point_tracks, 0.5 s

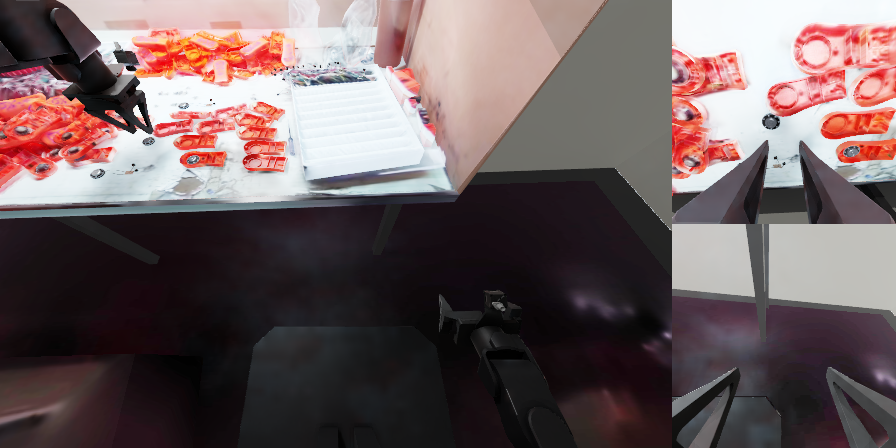R 289 168 501, 8 -45 89, 99 -8 -12, 99. L -415 -203 474, 2 49 87, 100 5 -5, 35. Base. Camera 353, -1 -50 -87
0: (495.7, 350.7, 0.394)
1: (437.8, 300.5, 0.508)
2: (494.3, 298.4, 0.493)
10: (82.3, 64.6, 0.370)
11: (151.6, 128.1, 0.473)
12: (126.7, 127.4, 0.476)
base: (0.000, 0.000, 0.000)

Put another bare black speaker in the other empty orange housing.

0: (495.5, 350.6, 0.394)
1: (437.7, 300.5, 0.509)
2: (494.2, 298.4, 0.494)
10: (77.3, 65.2, 0.381)
11: (146.0, 127.3, 0.484)
12: (121.3, 126.3, 0.487)
